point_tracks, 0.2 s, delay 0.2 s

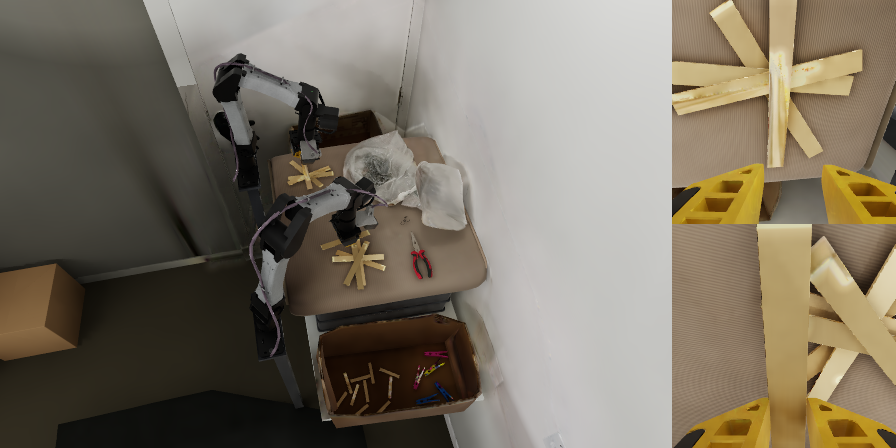R 30 46 1397, 0 56 83, 40 76 -51, 17. L -113 -247 1554, -13 58 81, -96 14 -25, 32. Camera 1262, 0 -54 -84
0: (346.3, 217.0, 1.297)
1: (343.2, 234.0, 1.407)
2: (348.0, 243.2, 1.387)
10: (306.5, 128.5, 1.457)
11: (296.8, 154.8, 1.548)
12: (311.1, 153.3, 1.561)

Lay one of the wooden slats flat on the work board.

0: (328.3, 201.0, 1.293)
1: (330.1, 217.4, 1.405)
2: (329.8, 226.5, 1.388)
10: (306.5, 130.1, 1.462)
11: (296.8, 155.6, 1.554)
12: (311.1, 154.5, 1.566)
